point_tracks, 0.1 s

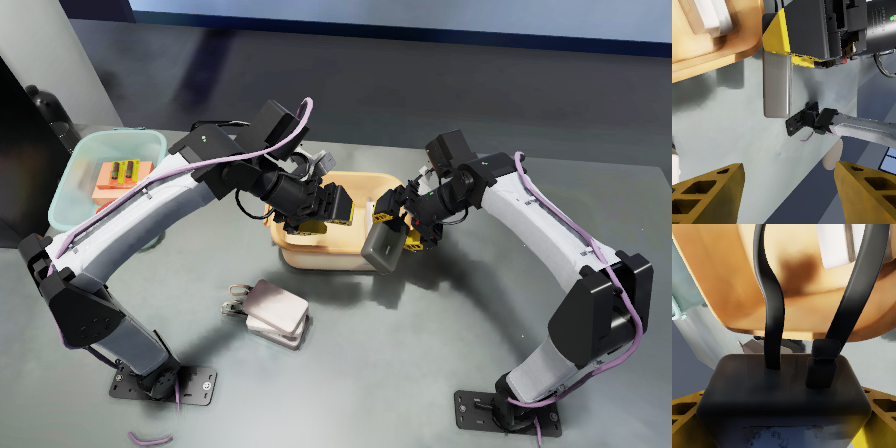R 107 11 798, -67 40 63, 71 60 37, 71. L -4 -1 677, 69 44 57, 70 -23 -68, 58. Camera 863, 3 -57 -82
0: (441.1, 203.6, 0.722)
1: (374.8, 215.6, 0.781)
2: (405.3, 243.2, 0.815)
10: (277.8, 188.2, 0.609)
11: (350.7, 218.1, 0.650)
12: (318.2, 228.7, 0.703)

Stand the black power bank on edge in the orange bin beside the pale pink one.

0: (441.8, 196.9, 0.716)
1: (378.0, 212.2, 0.771)
2: (392.8, 227.4, 0.796)
10: (287.1, 190.0, 0.630)
11: (357.1, 219.0, 0.672)
12: (324.9, 229.2, 0.725)
